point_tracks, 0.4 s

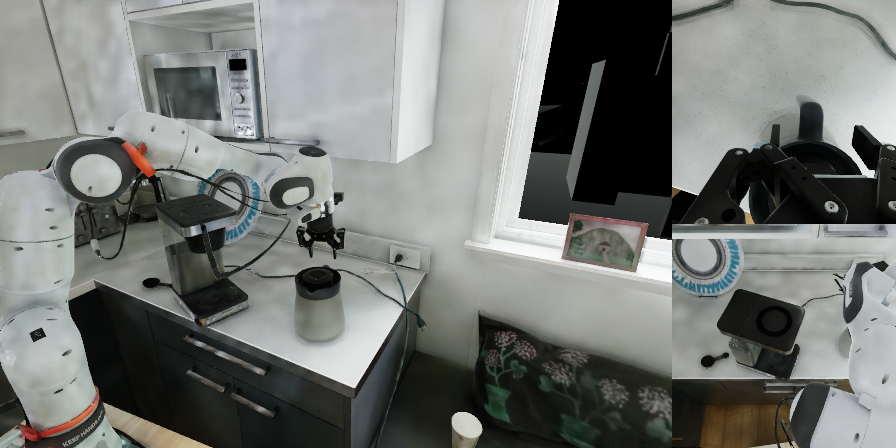R -39 95 1076, 5 80 60, 99 5 -15, 69. Camera 693, -1 -93 -37
0: (320.1, 223.7, 1.003)
1: (309.0, 254.3, 1.082)
2: (337.7, 256.0, 1.069)

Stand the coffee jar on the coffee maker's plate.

0: (323.4, 237.5, 1.053)
1: (313.8, 267.6, 1.125)
2: (338.4, 269.9, 1.109)
